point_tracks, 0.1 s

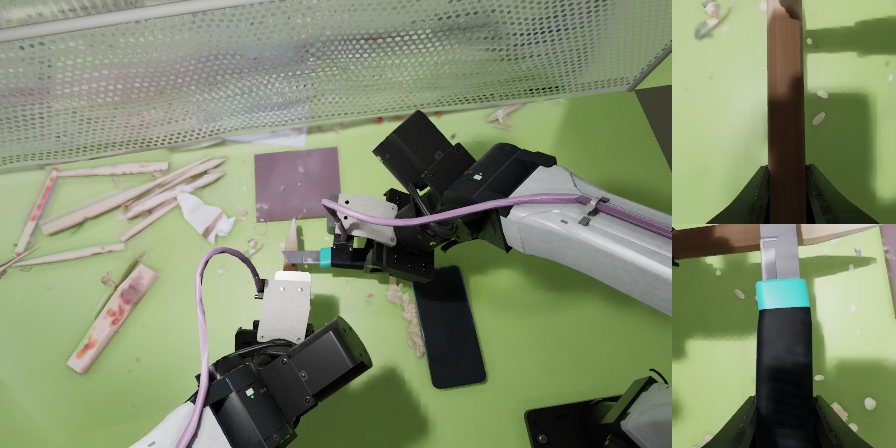R 48 43 630, -45 38 81, 9 -88 46, 26. L -65 137 630, -2 -18 98, 100 6 3, 17. Camera 708, 0 -30 -95
0: (428.4, 222.5, 0.533)
1: (371.7, 273.9, 0.620)
2: (373.6, 241.4, 0.641)
10: (277.0, 374.5, 0.512)
11: (300.2, 330.0, 0.631)
12: (271.6, 328.5, 0.629)

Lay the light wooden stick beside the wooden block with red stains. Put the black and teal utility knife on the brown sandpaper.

0: (426.3, 219.9, 0.527)
1: (366.4, 263.5, 0.616)
2: (366.8, 249.3, 0.625)
10: (275.8, 371.5, 0.505)
11: (296.2, 325.0, 0.622)
12: (280.7, 324.2, 0.622)
